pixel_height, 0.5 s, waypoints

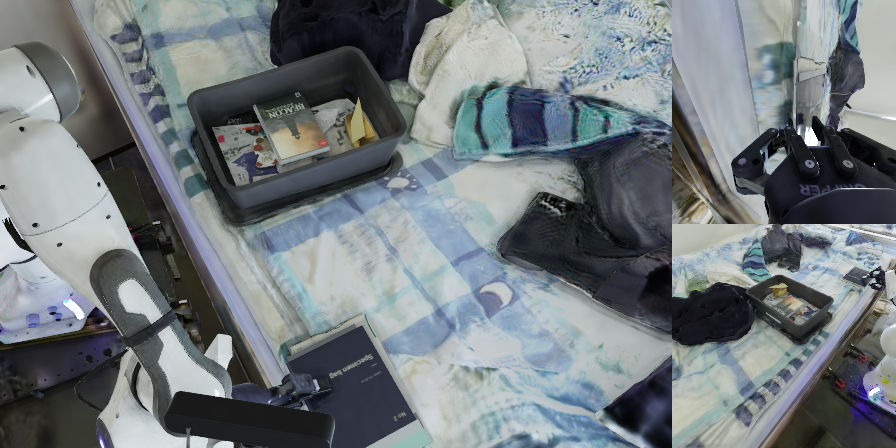R -28 1094 312, 78 51 36, 46 -86 21, 33. Camera 1173, 0 87 49, 100 0 0

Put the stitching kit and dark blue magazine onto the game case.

R320389116499502502467
